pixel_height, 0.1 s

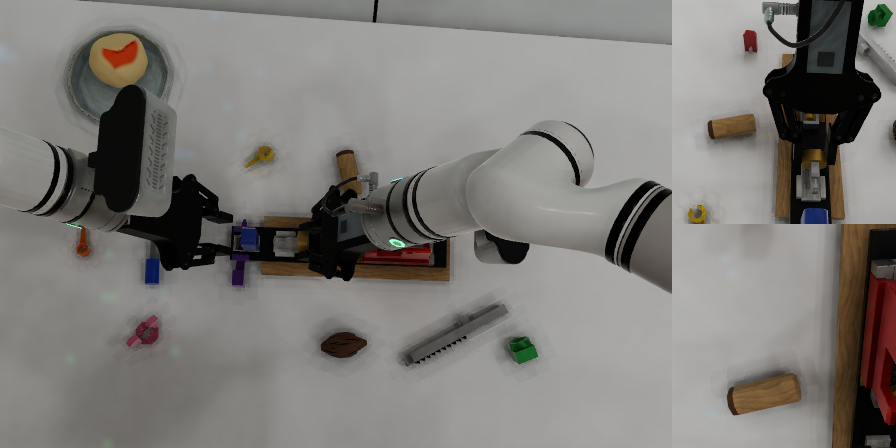R -25 868 165, -50 86 2, -4 0 -100, 22. L -117 848 170, 50 86 -2, -4 0 -100, 26. Camera 910, 0 98 21, 100 0 0

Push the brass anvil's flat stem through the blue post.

R304242039500500499490 L218233061500500500501
